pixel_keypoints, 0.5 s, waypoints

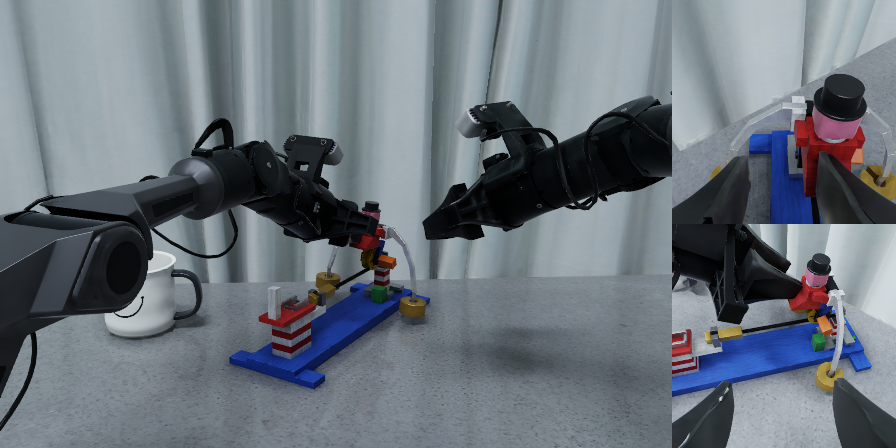R 125 -4 777, -60 30 74, 72 -19 66, 52. L 8 9 913, 46 27 84, 84 15 -51, 37. Camera 369, 0 -96 -27

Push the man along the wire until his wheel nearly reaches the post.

R703437501591504498634484502 L460476503528524501488512504
